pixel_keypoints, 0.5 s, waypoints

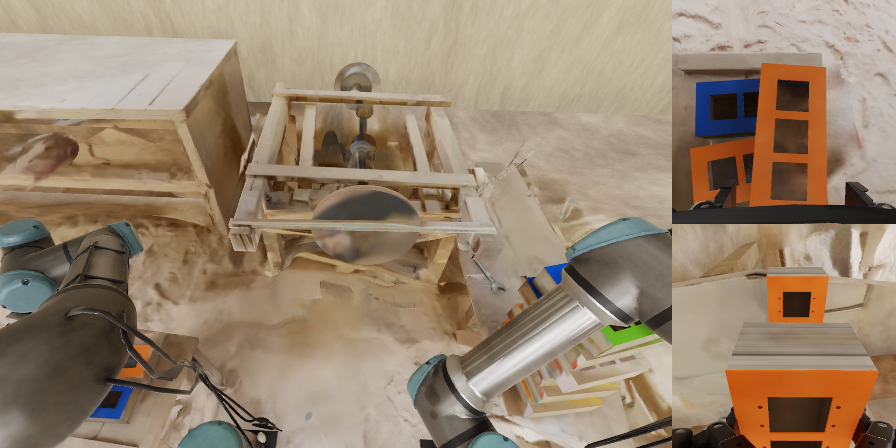R 760 108 856, -54 50 68, -19 71 -67, 82. L -624 275 780, -7 84 54, -99 -13 8, 88. Camera 896, 1 -68 -73

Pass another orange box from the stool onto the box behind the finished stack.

R838529500776541495789580505 L223629496222674496262687492
